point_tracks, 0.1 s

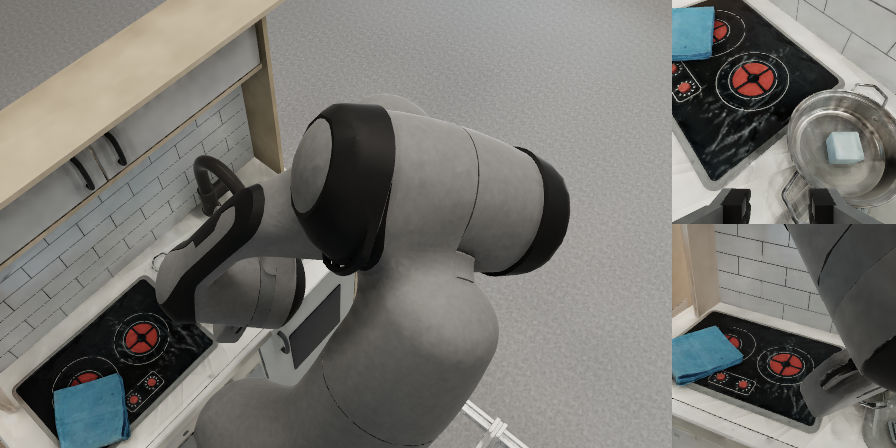R -198 112 1007, -44 48 76, -14 -87 47, 32. Camera 1052, 0 -52 -86
0: (237.6, 260.4, 0.916)
1: (215.0, 307.8, 0.995)
2: (213.4, 278.3, 1.020)

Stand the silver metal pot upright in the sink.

0: (230.6, 253.5, 0.919)
1: (212.6, 304.4, 0.996)
2: (206.7, 276.2, 1.019)
